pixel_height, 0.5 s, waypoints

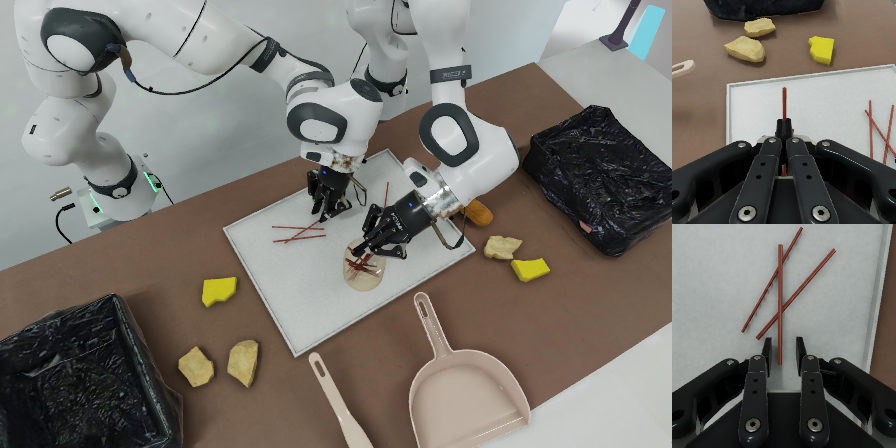R -34 932 597, -28 94 -21, -62 -1 78, 27. L 48 818 435, -76 57 -30, -37 0 93, 2. Camera 961, 0 85 52, 100 0 0

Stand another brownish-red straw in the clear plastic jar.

R322217016501501499499 L361257130499500501498
